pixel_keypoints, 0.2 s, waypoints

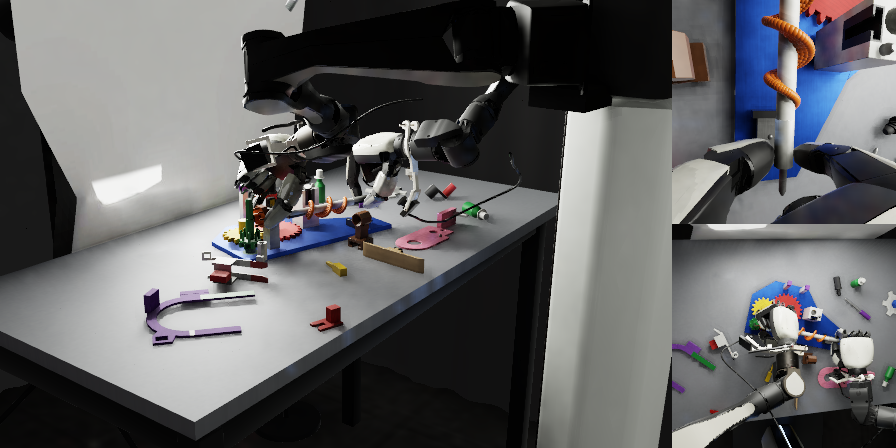R 52 -47 1545, -37 86 36, -61 -52 60, 13, tips -14 -90 78, -13 -52 83, -23 -74 14, -41 -74 7, -58 -73 -5. L -136 -13 1405, -25 96 14, -62 -27 74, 36, tips 12 -102 79, 13 -41 79, 18 -72 14, 35 -73 4, 53 -71 -3. Camera 492, 0 -95 -31

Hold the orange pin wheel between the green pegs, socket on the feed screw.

R550384500529469503523460497t500499500i500501500 L441397501423491491429495510t500500500
